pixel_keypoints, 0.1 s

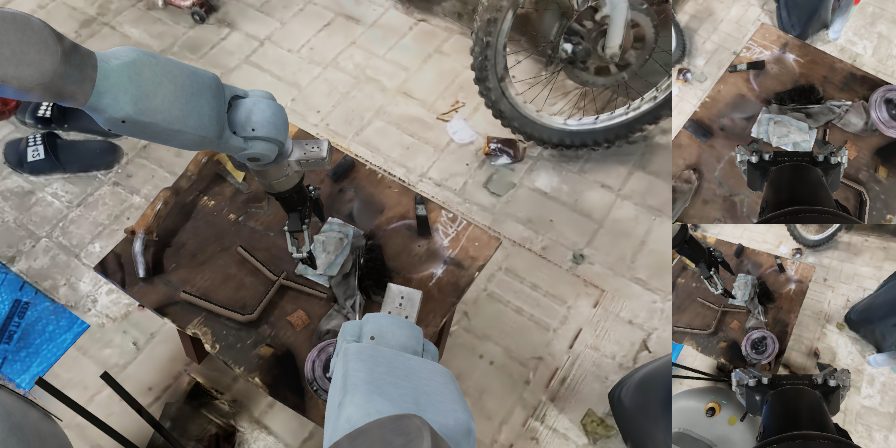R 73 212 997, 9 27 96, 96 23 -16, 102. L -28 35 1273, 29 58 76, -12 81 -57, 98. Camera 1094, 1 -58 -82

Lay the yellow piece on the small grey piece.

R552725500508717500601755500 L448448490473536503473481485
